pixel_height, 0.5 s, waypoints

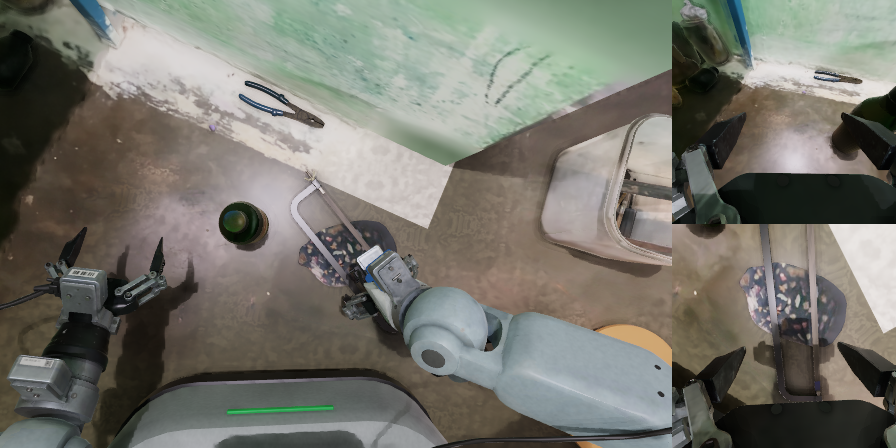R 155 781 -77, -11 99 11, 80 2 60, 101. L -224 645 4, 9 57 82, 99 3 -13, 101. Camera 880, 12 99 3, 99 -12 0

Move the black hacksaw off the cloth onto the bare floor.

R368277080497497495500
